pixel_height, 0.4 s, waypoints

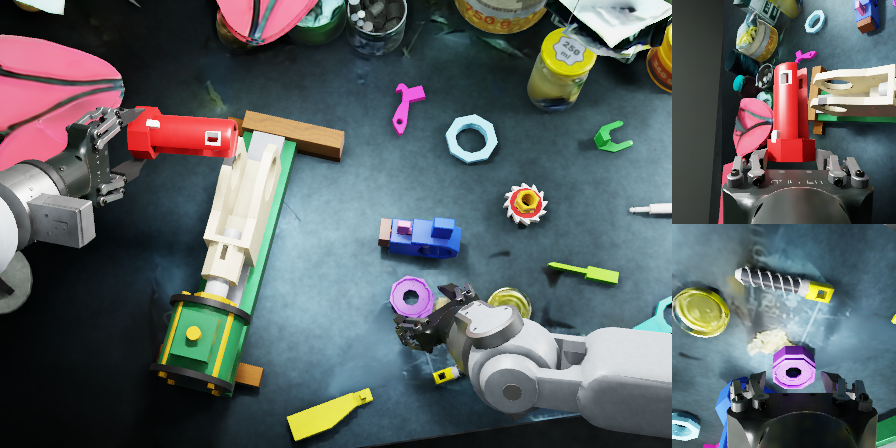R 111 1242 290, -27 87 42, -84 0 -54, 67. L -226 1030 440, 40 67 63, -3 69 -72, 56. Camera 1278, 0 95 31, 100 0 0

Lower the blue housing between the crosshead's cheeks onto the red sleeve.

R432284080500530500472 L067149214499498501459
